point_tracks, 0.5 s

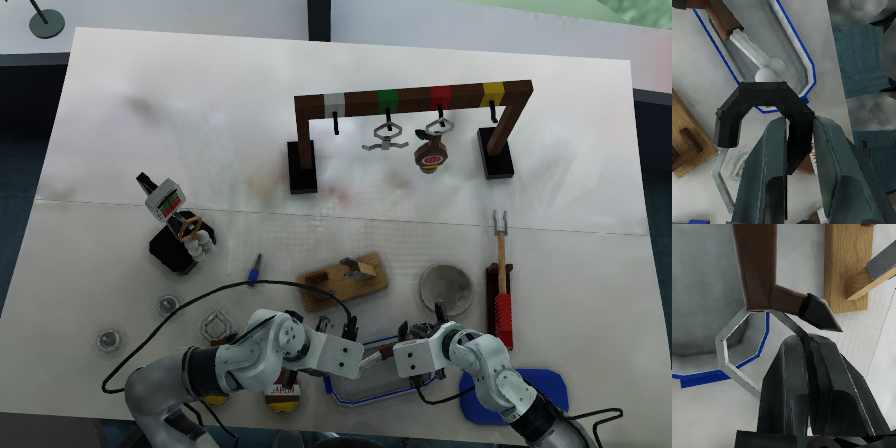R 133 179 1030, -43 -4 90, -24 -96 -16, 5. L -15 215 934, 40 45 80, -29 89 -35, 14. Camera 1132, 1 -37 -93
0: (459.2, 346.7, 0.922)
1: (416.9, 337.7, 1.032)
2: (413.7, 324.0, 1.028)
10: (290.0, 342.4, 0.838)
11: (322.8, 376.6, 0.928)
12: (329.4, 354.9, 0.940)

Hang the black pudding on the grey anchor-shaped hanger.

0: (453.8, 351.5, 0.930)
1: (414.7, 349.6, 1.040)
2: (412.9, 337.8, 1.040)
10: (290.1, 342.2, 0.839)
11: (324.3, 371.9, 0.931)
12: (328.2, 359.1, 0.938)
